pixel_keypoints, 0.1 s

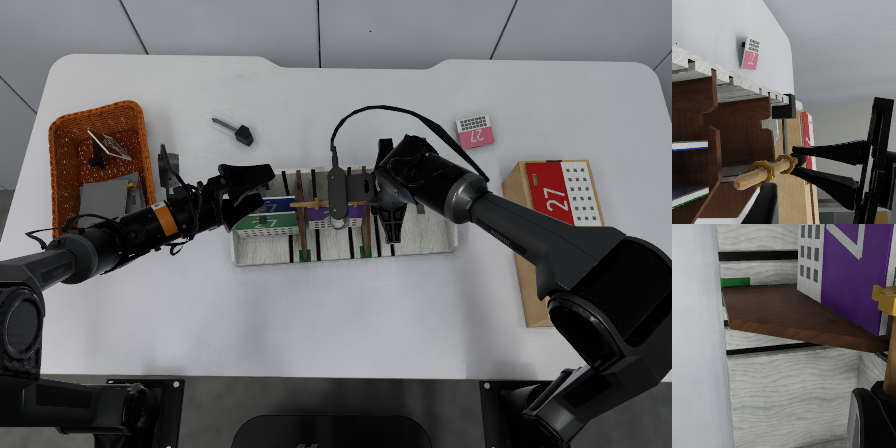R 75 -42 793, -5 11 99, -7 -99 11, 16. L -115 -54 710, 84 -38 40, 28 -33 -90, 96. Camera 877, 1 -37 -93

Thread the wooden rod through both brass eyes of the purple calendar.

R555417519544449517543433515 L346491501429420497418469503
